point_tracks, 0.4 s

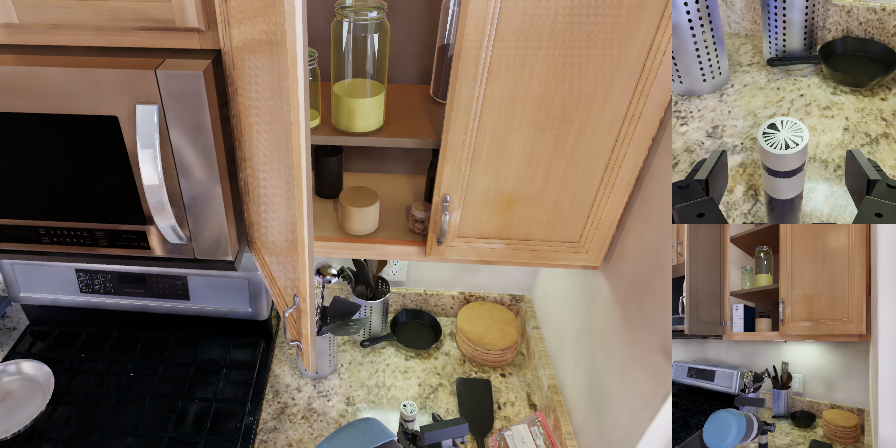R 185 440 1152, -21 -15 97, 97 -14 19, 66. Camera 1214, 0 -80 -60
0: (441.6, 453.8, 1.036)
1: (401.1, 426.5, 1.144)
2: (437.7, 418.2, 1.160)

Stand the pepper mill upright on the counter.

done
